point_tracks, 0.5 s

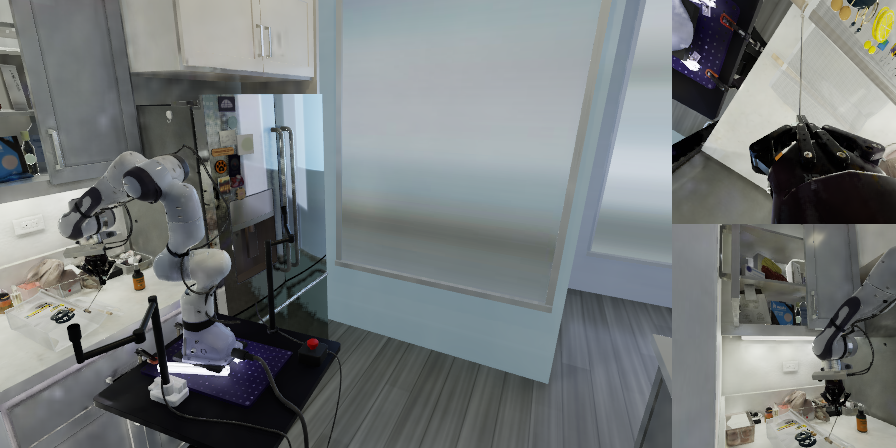R -932 231 1540, 8 95 29, -98 12 -14, 3. Camera 826, 0 -95 -31
0: (95.0, 253.9, 1.506)
1: (105.9, 281.5, 1.542)
2: (99.7, 282.3, 1.539)

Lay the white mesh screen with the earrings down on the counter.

0: (108.6, 267.8, 1.552)
1: (119.1, 294.2, 1.588)
2: (113.8, 295.1, 1.585)
